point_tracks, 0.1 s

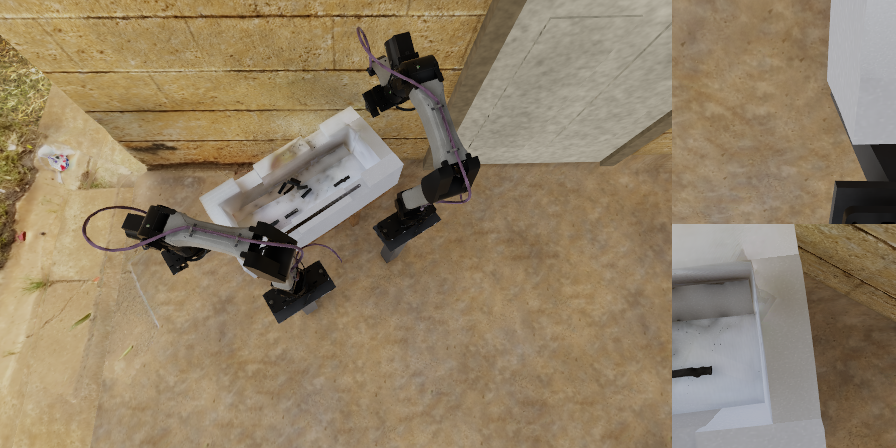R 131 -347 1003, -22 -8 97, 87 -48 15, 87. L -364 81 960, 1 32 95, 82 -54 18, 89. Camera 1585, 0 -32 -95
0: (398.9, 88.3, 0.886)
1: (366.2, 108.9, 0.995)
2: (398.4, 92.7, 1.011)
10: (182.7, 242.0, 0.847)
11: (219.0, 242.9, 0.970)
12: (183.0, 265.5, 0.951)

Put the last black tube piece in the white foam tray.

done
